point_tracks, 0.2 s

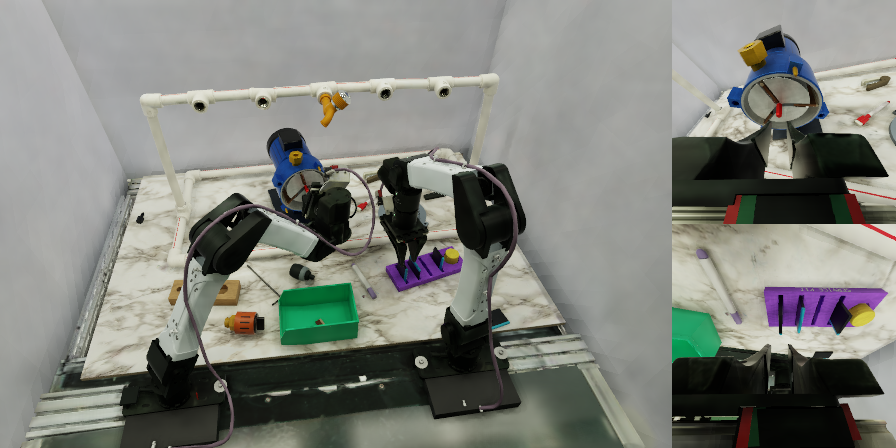R 174 79 1051, 0 71 70, 93 -26 26, 23. L -66 -72 1116, -33 -65 68, 90 -1 43, 24. Camera 886, 0 -72 -70
0: (412.8, 221.0, 0.966)
1: (398.9, 258.3, 1.045)
2: (414.2, 253.4, 1.056)
10: (325.4, 226.6, 1.034)
11: (318.6, 196.8, 1.125)
12: (303.2, 196.5, 1.107)

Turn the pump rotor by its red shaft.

0: (412.6, 223.1, 0.971)
1: (399.0, 260.1, 1.050)
2: (414.1, 255.3, 1.061)
10: (325.4, 226.5, 1.034)
11: (318.7, 196.8, 1.125)
12: (303.1, 196.4, 1.106)
